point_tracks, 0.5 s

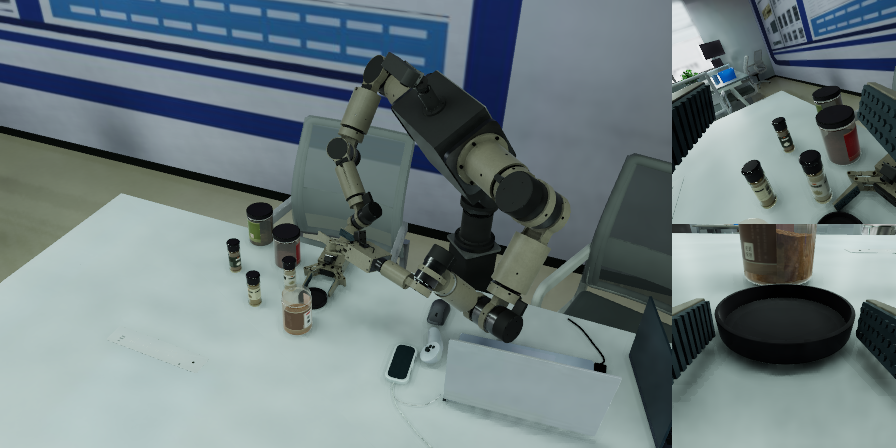R -58 199 1940, -40 65 -65, -92 -23 33, 74. L -16 23 1730, -69 -42 59, 68 -10 72, 76. Camera 1276, 0 -83 -56
0: (332.5, 263.3, 2.018)
1: (330.9, 295.4, 1.924)
2: (302.0, 287.1, 1.955)
10: (362.2, 252.9, 1.659)
11: (342.0, 230.9, 1.765)
12: (317.0, 234.8, 1.696)

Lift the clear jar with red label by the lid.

0: (335.7, 257.6, 2.033)
1: (334.5, 289.2, 1.939)
2: (305.4, 281.0, 1.971)
10: (362.2, 252.8, 1.659)
11: (342.0, 230.8, 1.765)
12: (317.0, 234.7, 1.696)
